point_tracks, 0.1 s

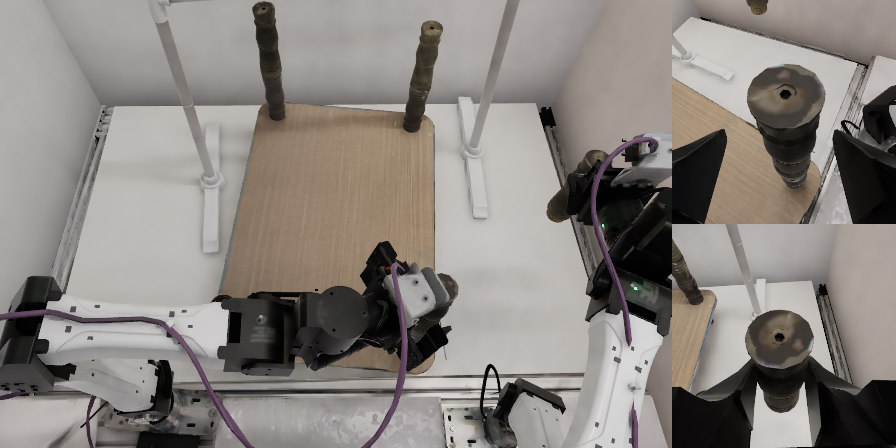R 385 -72 765, 4 -78 62, 100 5 0, 36. L 123 103 678, 86 -29 42, 45 81 -38, 86. Camera 961, 1 -50 -87
0: (611.2, 239.8, 0.690)
1: (569.4, 176.1, 0.765)
2: (605.6, 178.0, 0.765)
10: (351.9, 333.6, 0.628)
11: (448.0, 335.1, 0.658)
12: (407.0, 267.3, 0.699)

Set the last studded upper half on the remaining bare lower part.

0: (611.3, 239.6, 0.690)
1: (581.0, 176.7, 0.765)
2: (594.0, 177.4, 0.765)
10: (374.3, 348.7, 0.612)
11: (460.4, 311.6, 0.658)
12: (396.5, 262.6, 0.689)
